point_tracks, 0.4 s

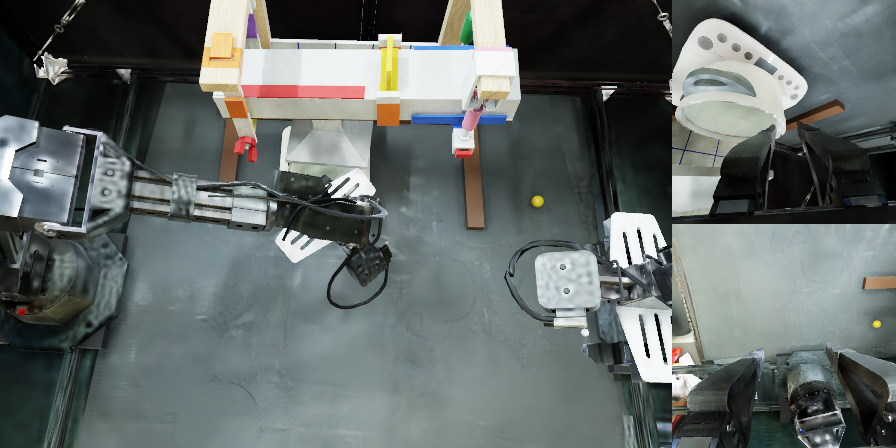R 267 98 560, -16 34 93, 3 -94 35, 60. L -48 -33 796, -31 -11 94, -74 66 -17, 21. Camera 836, 0 -36 -93
0: (670.4, 289.9, 0.449)
1: (591.2, 353.6, 0.546)
2: (580.7, 278.9, 0.574)
10: (327.5, 208.6, 0.682)
11: (294.3, 210.8, 0.792)
12: (314.2, 193.5, 0.799)

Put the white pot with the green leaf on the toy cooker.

0: (670.4, 289.8, 0.449)
1: (591.3, 353.7, 0.546)
2: (580.6, 278.8, 0.574)
10: (328.7, 227.1, 0.645)
11: (303.6, 213.4, 0.758)
12: (321.1, 197.6, 0.758)
